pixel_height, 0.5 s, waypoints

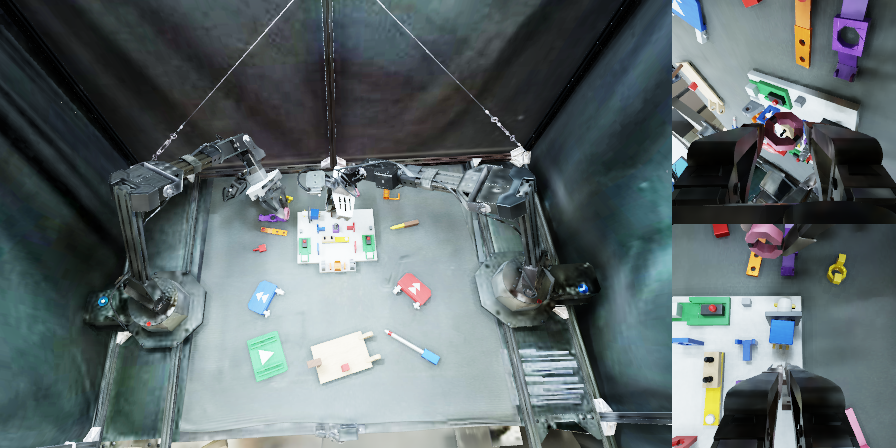R -40 973 518, -48 88 -2, -4 1 100, 0. L -165 957 501, 43 67 -61, 20 58 79, 31. Camera 1036, -2 90 43, 100 2 0

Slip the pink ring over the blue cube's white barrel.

R328208068501500501500 L286211052482472508469
